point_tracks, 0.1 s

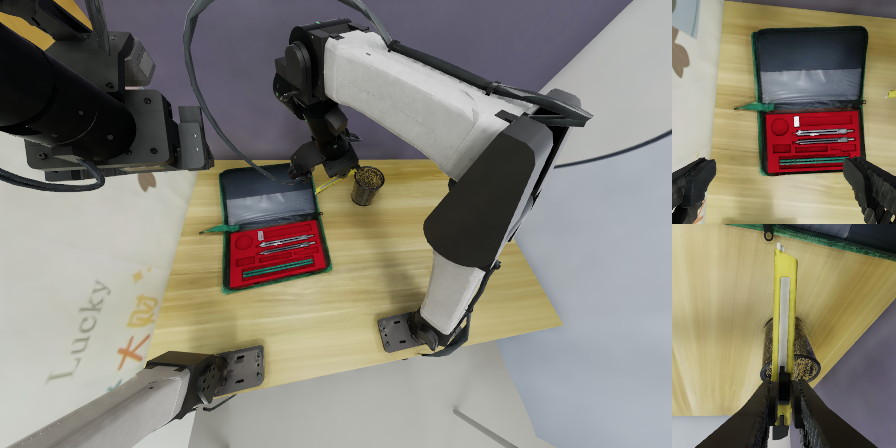R 13 -128 453, 19 24 95, -35 -89 30, 7. L -221 -82 249, -17 1 99, 98 -12 17, 81. Camera 518, 9 -47 -88
0: (330.2, 137.0, 0.339)
1: (343.4, 175.7, 0.449)
2: (339.2, 166.6, 0.457)
10: (47.4, 103.1, 0.130)
11: (210.8, 159.5, 0.257)
12: (124.2, 164.5, 0.240)

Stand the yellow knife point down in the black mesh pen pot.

0: (344.0, 129.7, 0.337)
1: (362.3, 163.4, 0.444)
2: (358.3, 156.3, 0.450)
10: (47.3, 103.1, 0.130)
11: (210.7, 159.5, 0.257)
12: (124.1, 164.5, 0.240)
